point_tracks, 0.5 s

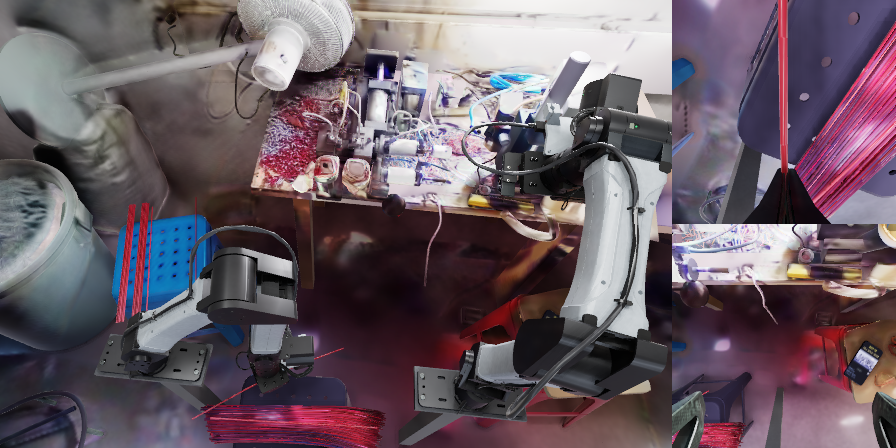R 331 -63 691, 1 11 99, 100 10 -2, 98. L -161 366 978, -9 58 81, 44 75 -49, 2. Camera 838, 3 -56 -83
0: (571.1, 169.4, 0.571)
1: (496.0, 183.5, 0.692)
2: (565.8, 190.0, 0.690)
10: (266.8, 360.9, 0.881)
11: (270.8, 380.9, 0.972)
12: (267.5, 372.2, 0.983)

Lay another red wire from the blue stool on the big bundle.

10: (283.7, 405.7, 0.849)
11: (286.7, 419.9, 0.943)
12: (287.5, 410.5, 0.954)
